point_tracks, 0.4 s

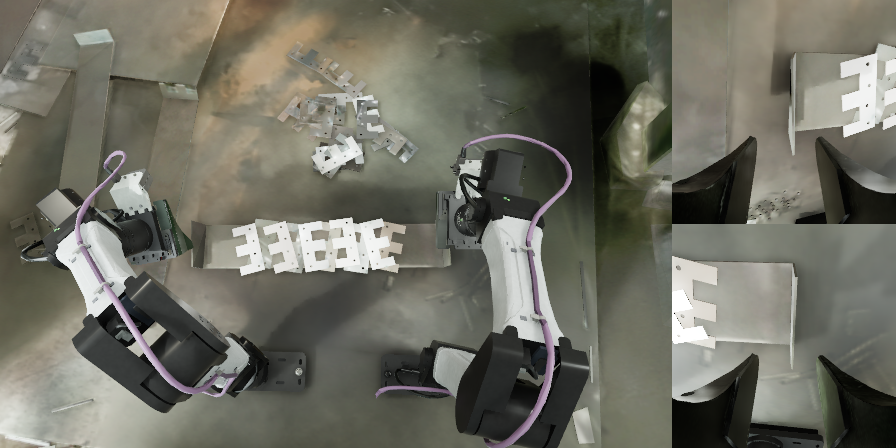R 221 30 844, -8 2 100, 100 1 8, 48. L -304 39 841, 25 -16 95, 94 -17 -28, 48. Camera 890, 1 -31 -95
0: (477.4, 241.1, 0.724)
1: (435.0, 239.5, 0.841)
2: (469.9, 239.8, 0.846)
10: (131.4, 260.1, 0.726)
11: (190.7, 241.8, 0.831)
12: (160.2, 247.6, 0.850)

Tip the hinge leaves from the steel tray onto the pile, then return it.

0: (473.1, 243.6, 0.756)
1: (434.3, 241.5, 0.873)
2: (464.2, 241.5, 0.878)
10: (147.1, 262.2, 0.756)
11: (200.3, 244.7, 0.862)
12: (174.4, 249.7, 0.878)
